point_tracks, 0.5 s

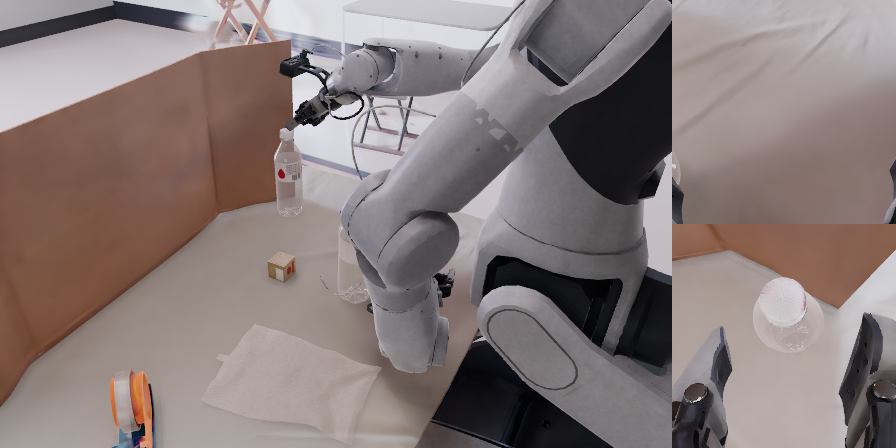R -87 -235 1350, -64 32 70, 55 -44 71, 65. L 163 84 1141, 16 -40 90, 99 9 -14, 125. Camera 779, 0 -85 -53
0: (331.1, 97.4, 1.266)
1: (286.9, 128.1, 1.320)
2: (308.9, 116.3, 1.380)
10: (417.0, 298.6, 1.033)
11: (457.0, 270.9, 1.131)
12: (382.3, 263.3, 1.151)

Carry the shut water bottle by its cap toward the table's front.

0: (323.6, 104.7, 1.281)
1: (281.1, 134.4, 1.337)
2: (301.5, 123.1, 1.393)
10: (416.9, 298.3, 1.033)
11: (457.1, 270.4, 1.131)
12: (381.8, 262.9, 1.152)
